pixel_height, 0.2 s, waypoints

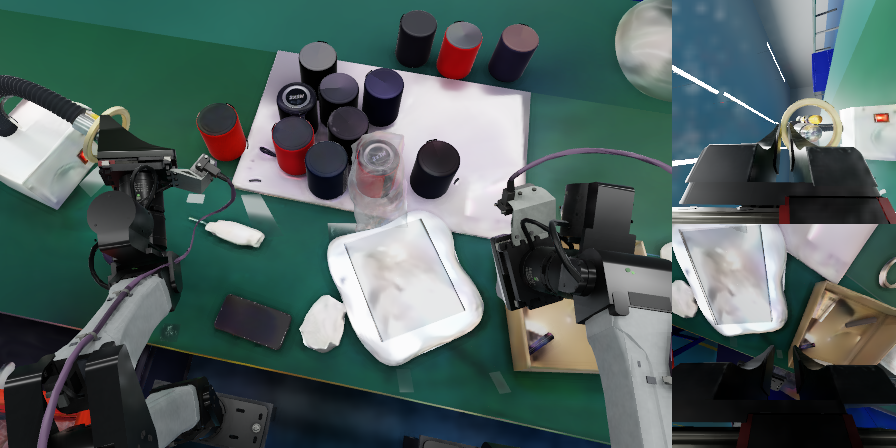R 260 633 171, -12 91 39, 96 0 28, 29. L -330 534 384, -17 -13 98, -28 96 8, 11. Camera 797, 0 92 39, 100 0 0

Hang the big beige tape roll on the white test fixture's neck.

R511285164500500500499 L098115275490495497489
